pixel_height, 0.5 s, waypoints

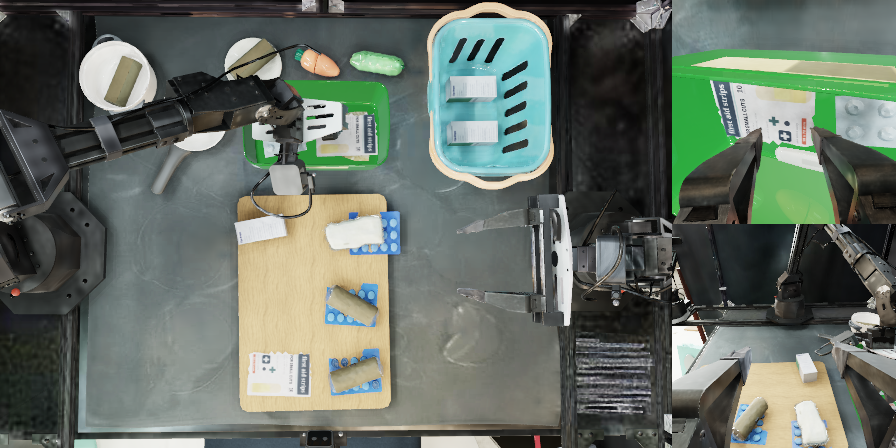R 164 576 -23, -100 0 -3, -3 -1 100, 63. L -6 820 184, 38 92 -1, -92 38 -1, 38. Camera 868, 2 100 4, 100 -2 0

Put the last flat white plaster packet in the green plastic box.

R467261292500500500500 L309128118501500501501
